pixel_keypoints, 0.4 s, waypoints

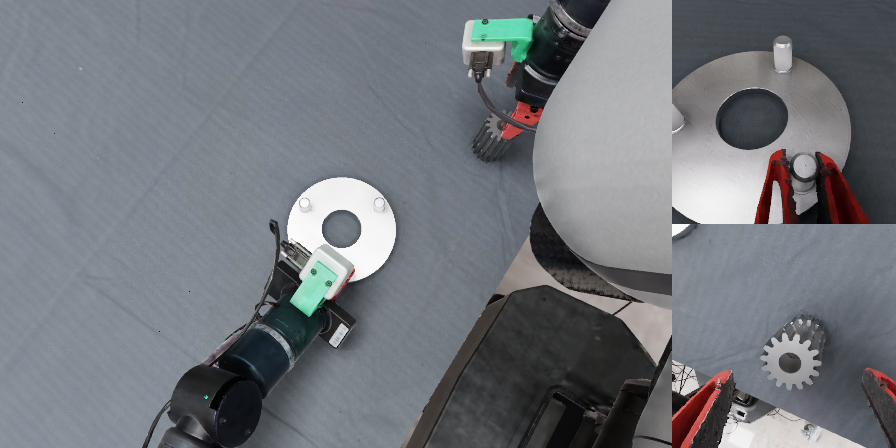R 206 -136 655, -19 39 90, 20 -88 42, 67. L 6 56 694, 52 -50 70, 79 60 -16, 14. Camera 708, 0 -26 -96

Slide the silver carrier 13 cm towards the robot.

R751208503688369493680274500 L477689494531591498517578495
